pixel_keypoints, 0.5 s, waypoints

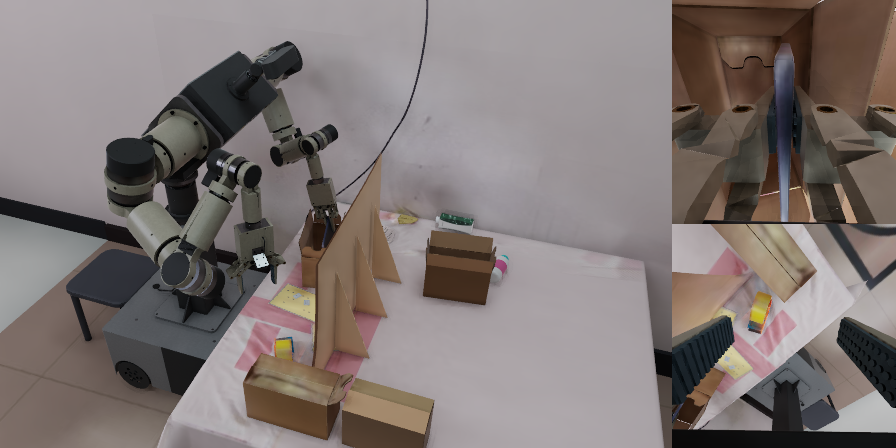R -191 154 1445, -2 83 56, -90 23 -38, 76. L -18 10 2046, 21 83 51, 96 -8 -26, 8. Camera 1325, 0 -83 -56

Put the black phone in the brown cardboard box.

L487482518494524521488524519
